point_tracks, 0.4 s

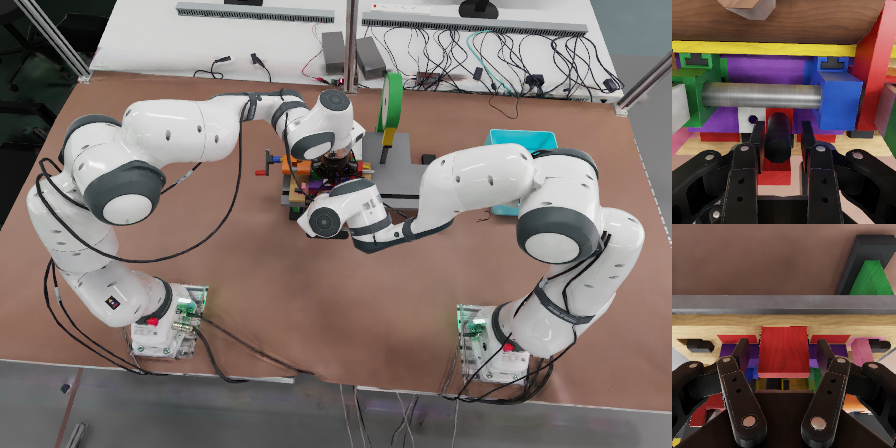R -20 -88 1073, 1 -25 97, -100 -3 1, 64. L -3 -140 1069, 1 39 92, 100 1 -1, 30. Camera 1113, 1 -41 -91
0: (328.6, 203.5, 0.956)
1: (343.0, 196.8, 1.072)
2: (316.7, 196.0, 1.073)
10: (334.9, 158.5, 0.959)
11: (343.0, 180.2, 1.069)
12: (327.4, 180.0, 1.069)

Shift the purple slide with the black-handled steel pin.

0: (328.5, 203.6, 0.956)
1: (343.0, 196.9, 1.072)
2: (316.7, 196.1, 1.073)
10: (333.4, 149.1, 0.921)
11: (341.7, 172.5, 1.031)
12: (325.8, 172.3, 1.031)
